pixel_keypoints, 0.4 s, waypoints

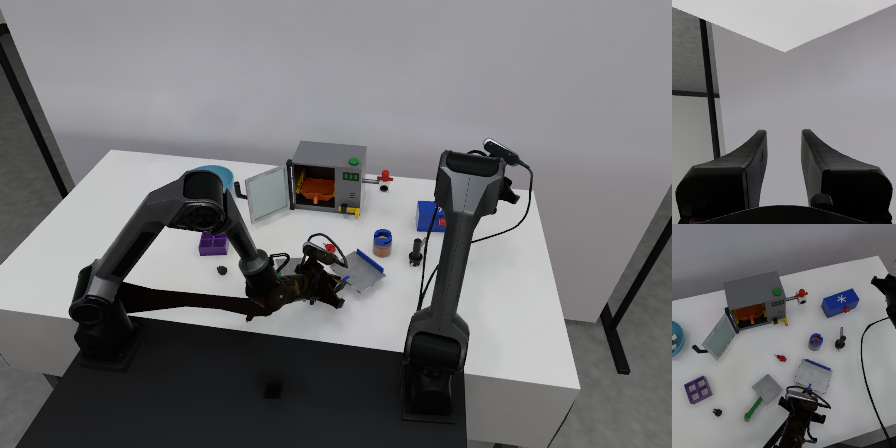R 397 -101 1180, 60 -9 79, -68 -58 46, 24. L 6 137 1139, 62 2 78, -67 -50 55, 10. Camera 888, 0 -76 -65

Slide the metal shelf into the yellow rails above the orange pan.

R645439500672446499655430501 L464560518484542524491548534
